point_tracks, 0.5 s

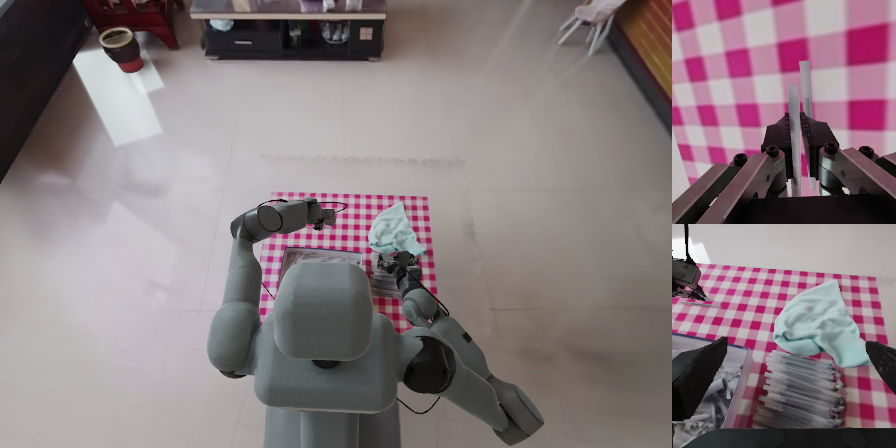R 210 107 1289, -8 -42 90, 100 -8 6, 100. L -63 -1 1623, 10 16 98, -9 98 -15, 8. Camera 1446, -1 -49 -87
0: (401.8, 270.8, 1.181)
1: (377.2, 254.5, 1.286)
2: (409.7, 251.8, 1.293)
10: (318.3, 219.2, 1.505)
11: (322.0, 226.8, 1.621)
12: (322.6, 220.8, 1.625)

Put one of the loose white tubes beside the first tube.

10: (319.0, 219.9, 1.522)
11: (322.7, 226.2, 1.639)
12: (323.2, 221.9, 1.642)
